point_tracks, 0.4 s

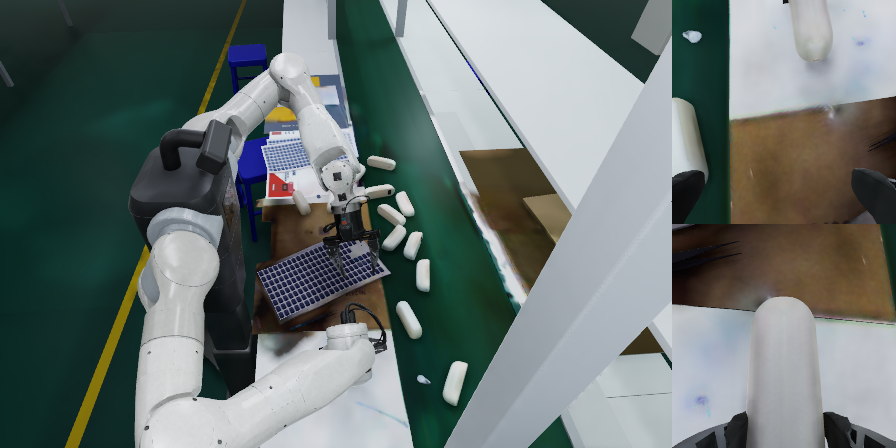R 42 299 1001, 7 24 97, 99 -13 -4, 34. L 58 119 1100, 17 97 16, -97 14 18, 73. Camera 995, 0 -71 -71
0: (352.4, 352.7, 0.885)
1: (342.5, 351.1, 1.002)
2: (365.1, 348.5, 1.000)
10: (350.9, 224.9, 1.081)
11: (340.9, 271.7, 1.108)
12: (376.0, 267.5, 1.092)

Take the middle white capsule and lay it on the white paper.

0: (328.4, 421.3, 0.800)
1: (322.0, 407.1, 0.918)
2: (341.8, 407.9, 0.916)
10: (350.9, 224.9, 1.081)
11: (340.7, 271.7, 1.108)
12: (376.1, 267.5, 1.092)
